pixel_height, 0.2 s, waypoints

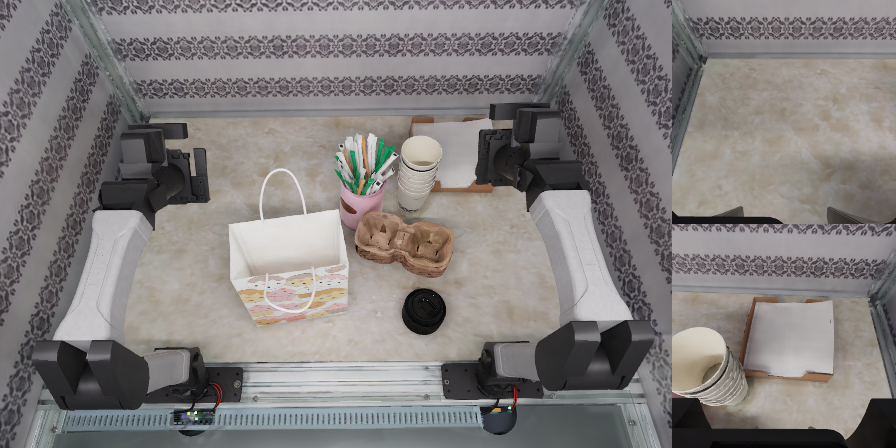R 296 712 523, -4 65 76, 100 1 5, 42. L -309 732 498, -1 68 74, 100 1 1, 73. Camera 955, -1 87 50, 100 1 0

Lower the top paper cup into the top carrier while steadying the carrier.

R471164242498480499497
